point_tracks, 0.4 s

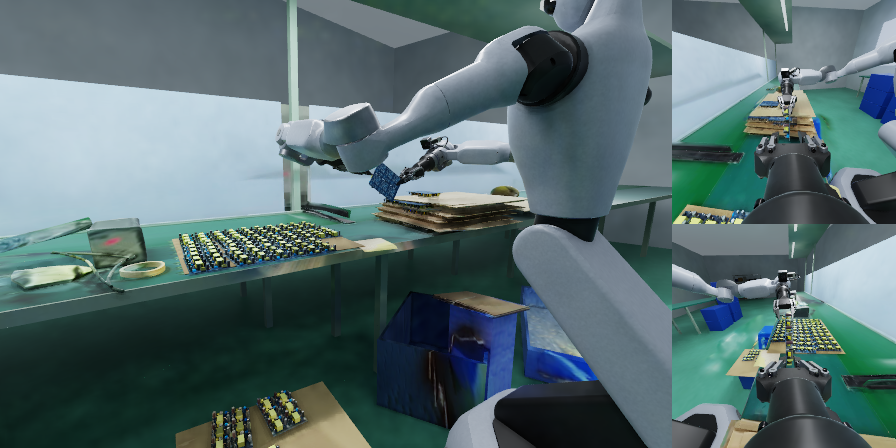R 226 -151 1201, -75 50 -43, -56 -12 82, 18. L 99 -174 1101, 75 23 61, 60 15 -79, 45. Camera 259, 0 -98 -19
0: (416.9, 170.0, 1.253)
1: (400.0, 183.8, 1.185)
2: (392.8, 183.6, 1.216)
10: (338.5, 160.9, 1.028)
11: (371.3, 173.6, 1.075)
12: (358.6, 173.1, 1.127)

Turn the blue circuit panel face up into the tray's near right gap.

0: (415.0, 168.9, 1.252)
1: (396.7, 183.0, 1.191)
2: (392.8, 182.8, 1.207)
10: (337.5, 160.6, 1.034)
11: (369.8, 173.4, 1.082)
12: (358.1, 172.9, 1.131)
